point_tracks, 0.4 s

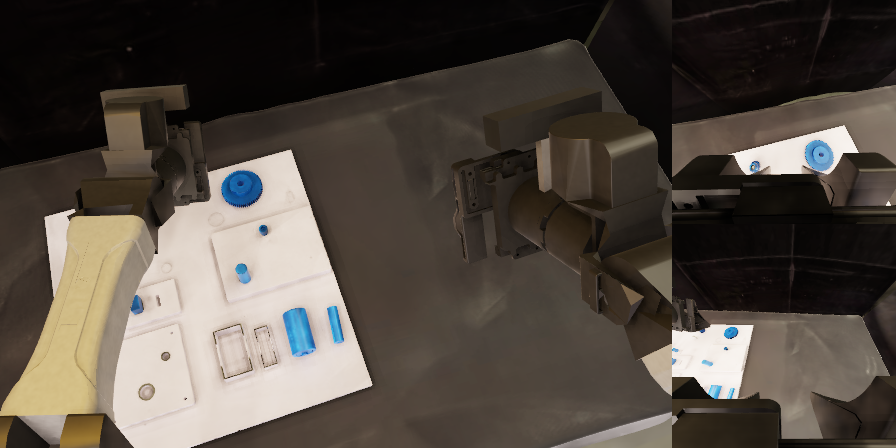R 168 -9 606, -24 -35 90, 95 -29 14, 74. L -214 -55 785, -7 -33 94, 100 -8 4, 47. Camera 766, 0 -43 -90
0: (559.8, 262.3, 0.498)
1: (452.2, 228.7, 0.600)
2: (531.8, 203.1, 0.613)
10: (162.8, 211.0, 0.672)
11: (206.0, 182.5, 0.786)
12: (157.4, 186.3, 0.783)

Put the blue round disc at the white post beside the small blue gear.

0: (559.7, 262.4, 0.498)
1: (452.1, 228.9, 0.600)
2: (531.6, 203.3, 0.613)
10: (202.4, 209.6, 0.675)
11: (241.4, 179.3, 0.788)
12: (191.3, 182.2, 0.786)
